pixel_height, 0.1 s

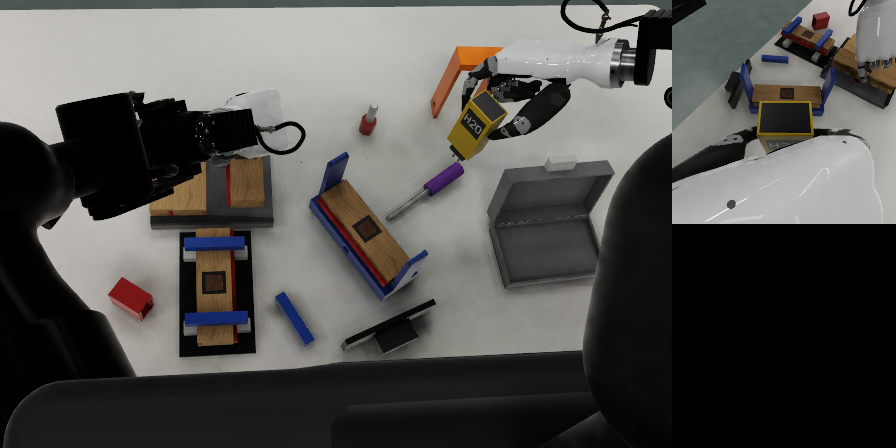R 276 681 445, -59 65 -49, -64 0 77, 39, tips -36 116 223, -30 171 204, -40 120 159, -60 125 150, -80 130 142. L -9 827 461, -15 99 6, 85 9 52, 57, tips 36 107 226, 29 180 206, 41 123 159, 61 128 151, 82 134 144. Camera 879, 13 91 40, 99 -14 0

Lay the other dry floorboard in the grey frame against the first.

R479123197500500500461t500500500i500500500m500500500l500500500 L242159038499501500455t500500500
